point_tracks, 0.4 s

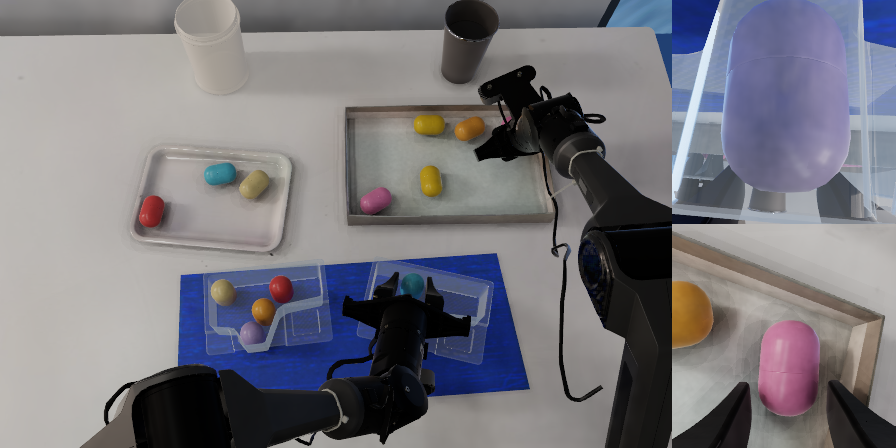R 295 -140 969, 11 -5 99, 91 -38 -12, 40. L 105 86 837, 21 -48 85, -98 -14 16, 39. Camera 855, -1 -42 -91
0: (534.3, 129.5, 0.850)
1: (500.9, 144.6, 0.973)
2: (536.1, 129.7, 0.966)
10: (401.1, 341.4, 0.734)
11: (390.4, 282.5, 0.841)
12: (432.6, 289.4, 0.832)

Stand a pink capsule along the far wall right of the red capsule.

0: (533.3, 131.3, 0.852)
1: (504.3, 145.1, 0.974)
2: (531.9, 133.3, 0.968)
10: (391.7, 326.1, 0.710)
11: (378.2, 270.9, 0.819)
12: (421.4, 272.1, 0.808)
